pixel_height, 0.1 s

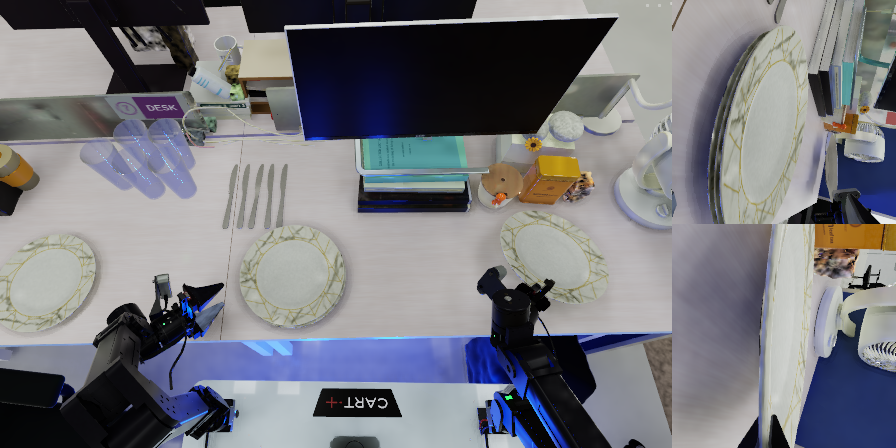R 395 829 238, 60 44 67, 29 -90 33, 3. L -296 844 230, 69 35 63, 25 -94 24, 87. Camera 927, -4 90 43, 100 4 0

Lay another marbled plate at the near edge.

R540290084500506498497 L227298090502511497501
